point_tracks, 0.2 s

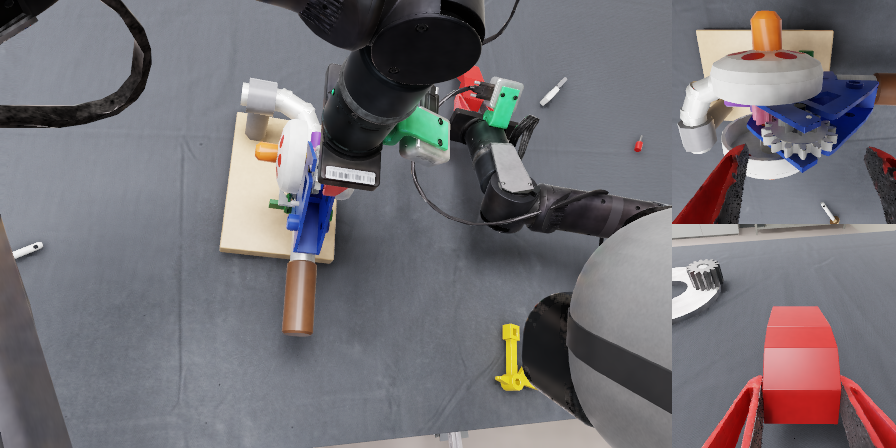R 219 -194 826, -2 -74 67, 97 16 20, 36. L -6 -67 508, -24 25 94, -6 96 -27, 61. Camera 700, 24 -32 -92
0: (486.0, 153.0, 0.746)
1: (454.4, 101.8, 0.821)
2: (485.5, 108.8, 0.832)
10: (365.9, 99.6, 0.396)
11: (327.6, 195.6, 0.497)
12: (332.8, 120.4, 0.519)

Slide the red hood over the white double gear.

0: (486.0, 153.2, 0.745)
1: (464.6, 104.1, 0.824)
2: (475.8, 106.6, 0.827)
10: (365.9, 99.9, 0.396)
11: (327.6, 196.3, 0.497)
12: (332.8, 120.2, 0.520)
